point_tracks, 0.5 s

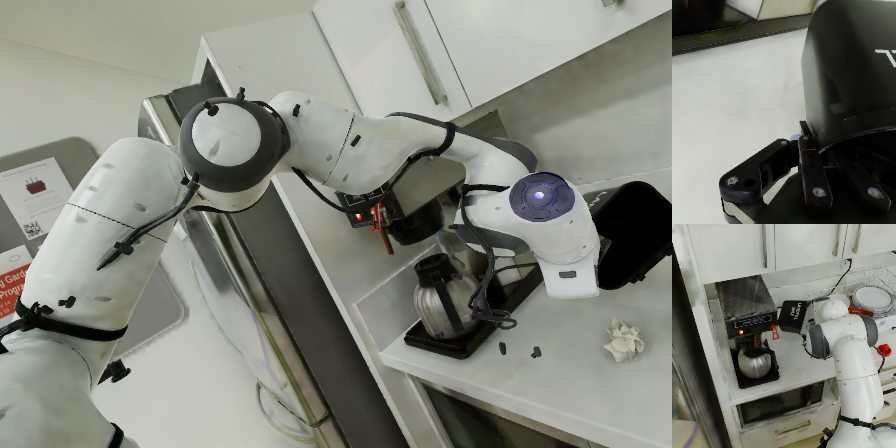R 467 99 679, 63 39 68, 63 -76 -15, 6. Camera 472, -45 -88 -11
0: (571.8, 255.7, 0.598)
1: (578.2, 281.4, 0.681)
2: (588.4, 271.4, 0.677)

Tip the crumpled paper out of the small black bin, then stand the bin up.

0: (591.4, 235.4, 0.588)
1: (605.3, 267.9, 0.658)
2: (607.9, 257.8, 0.663)
